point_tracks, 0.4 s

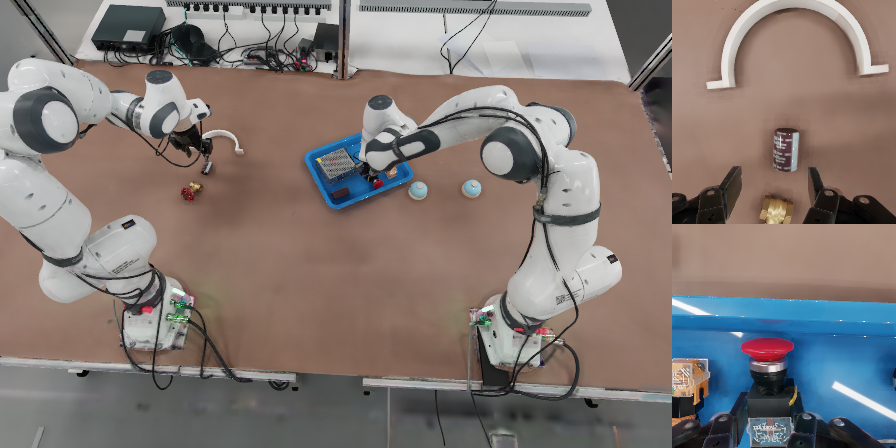R 124 -179 1395, 0 46 89, -88 42 -22, 35. L -475 -234 1343, -2 44 90, 99 15 -6, 54. Camera 1182, 0 -45 -89
0: (373.6, 153.5, 1.288)
1: (377.2, 171.2, 1.401)
2: (363.9, 177.2, 1.389)
10: (187.0, 133.4, 1.236)
11: (208.8, 157.6, 1.341)
12: (188.0, 154.6, 1.345)

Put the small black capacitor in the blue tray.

0: (372.9, 153.2, 1.289)
1: (372.4, 172.7, 1.398)
2: (367.5, 175.0, 1.394)
10: (190.4, 135.7, 1.245)
11: (211.8, 160.0, 1.349)
12: (191.6, 156.6, 1.355)
